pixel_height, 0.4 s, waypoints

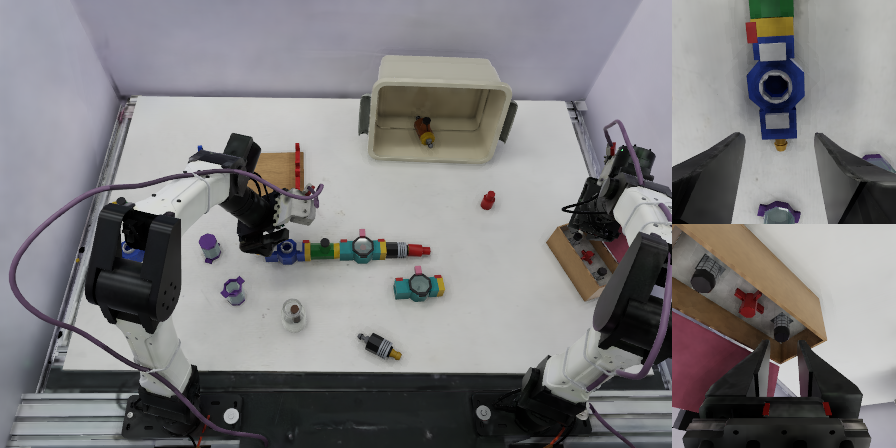R 499 865 523, 21 87 44, -91 1 42, 28. L -123 885 506, 50 87 1, 2 0 -100, 50. Camera 954, 1 85 52, 100 -1 0

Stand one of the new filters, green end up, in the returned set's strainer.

R578236065500499500499 L270240070500500500501
